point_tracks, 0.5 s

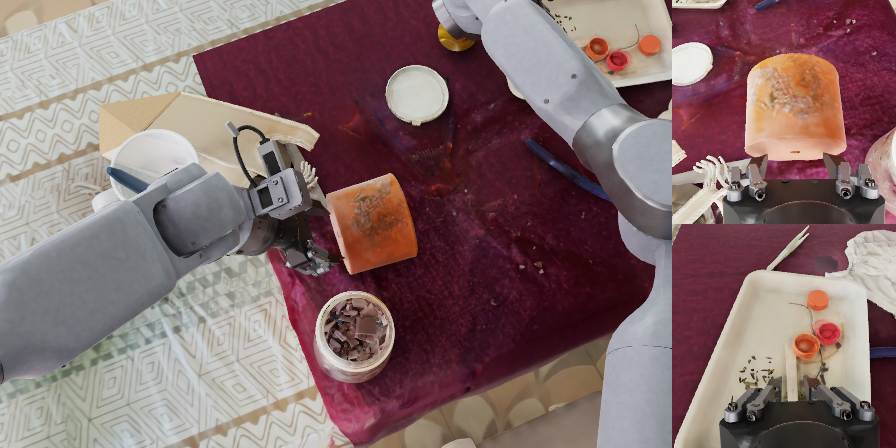R 345 -266 1205, 58 6 81, 35 88 -31, 25. L -5 16 1059, 47 9 88, 30 92 -26, 63. Camera 1065, 0 -33 -94
0: (535.1, 26.9, 1.108)
1: (558.7, 35.2, 1.212)
2: (571.7, 59.5, 1.198)
10: (284.3, 228.1, 0.954)
11: (342.1, 265.3, 1.048)
12: (323.2, 207.3, 1.070)

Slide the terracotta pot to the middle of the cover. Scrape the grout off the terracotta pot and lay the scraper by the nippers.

0: (531.9, 29.6, 1.112)
1: (555.3, 37.8, 1.217)
2: (568.3, 61.8, 1.203)
10: (302.4, 223.0, 0.959)
11: (362.4, 258.5, 1.050)
12: (343.4, 201.5, 1.072)
